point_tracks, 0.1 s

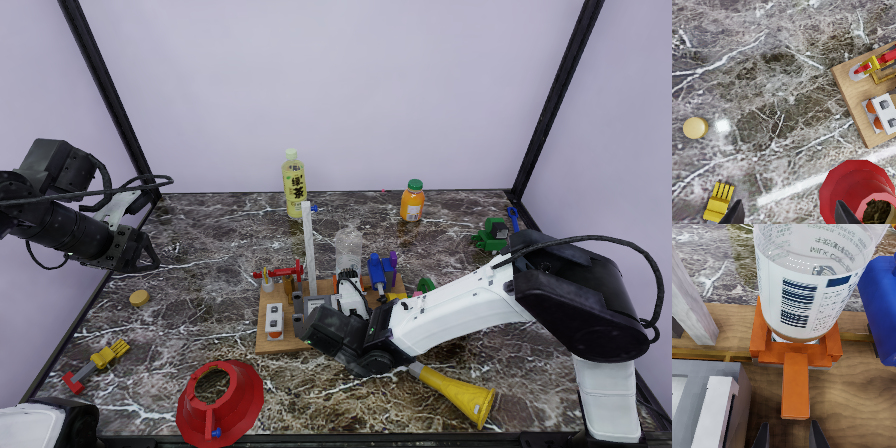R 31 187 717, -5 -11 99, 99 -11 4, 22. L -333 63 592, 23 39 89, 95 11 -29, 54. Camera 653, -1 -76 -65
0: (357.9, 339.9, 0.598)
1: (341.1, 315.7, 0.716)
2: (361.1, 313.1, 0.718)
10: (78.1, 235.6, 0.484)
11: (158.2, 263.8, 0.581)
12: (124.5, 257.6, 0.602)

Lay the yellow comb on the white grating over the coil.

0: (362.0, 338.0, 0.579)
1: (343.7, 312.6, 0.697)
2: (363.8, 310.4, 0.699)
10: (78.2, 235.5, 0.484)
11: (158.4, 263.7, 0.581)
12: (124.6, 257.4, 0.602)
